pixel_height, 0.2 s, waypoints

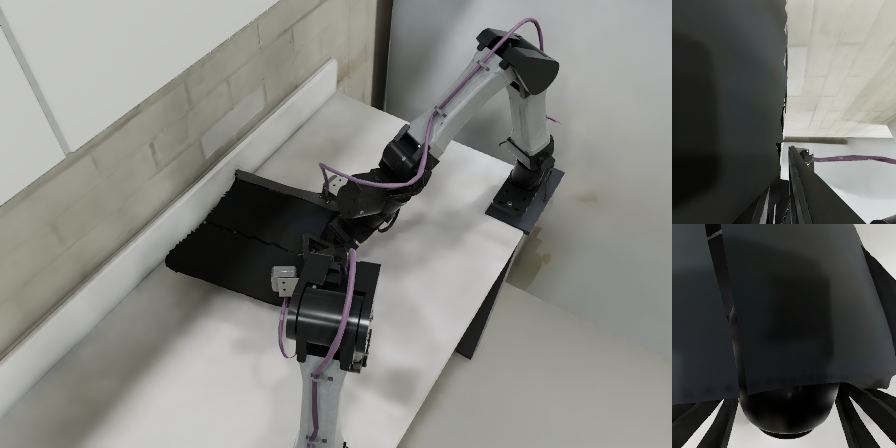R 15 907 709, -48 86 15, 55 17 82, 78. L -48 842 639, -44 5 90, 0 -100 6, 10. Camera 974, 0 78 63, 100 0 0

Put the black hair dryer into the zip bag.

R353222067497504498459 L321230133500503499494
